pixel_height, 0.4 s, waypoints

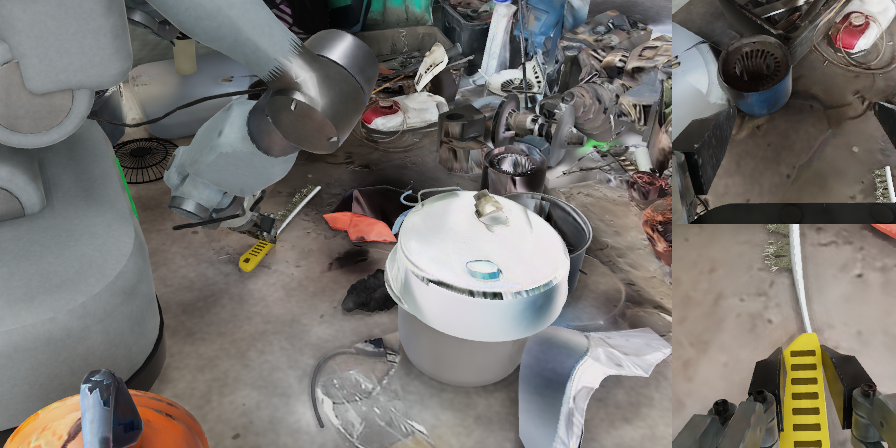R -118 890 1134, 24 81 54, 91 0 -41, 25. L -156 661 1378, 40 66 63, 84 0 -54, 86. Camera 904, 0 60 80, 100 0 0

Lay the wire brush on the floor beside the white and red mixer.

R271210059499496500475 L249055243500500500501
